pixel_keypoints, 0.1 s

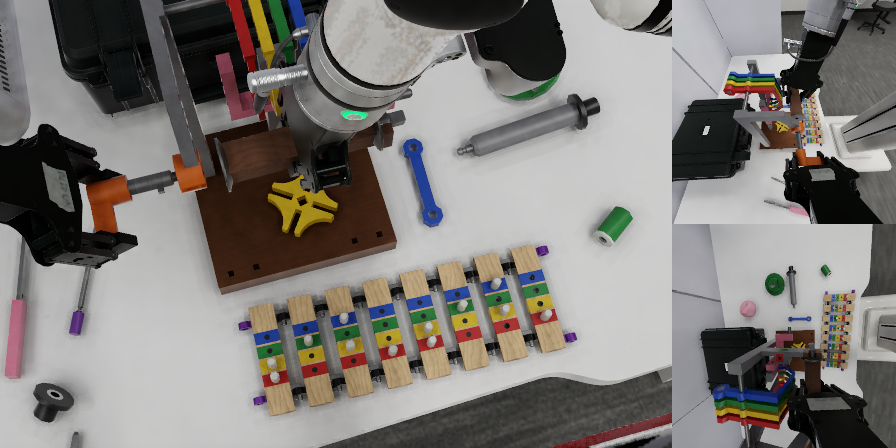R -26 -56 643, -22 17 96, 27 96 -11, 25. L -159 -10 625, 47 18 86, 27 90 -33, 43. Camera 822, 0 -34 -94

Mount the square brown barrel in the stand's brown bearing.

R501303500457349499470415501 L140419500282526504269432496
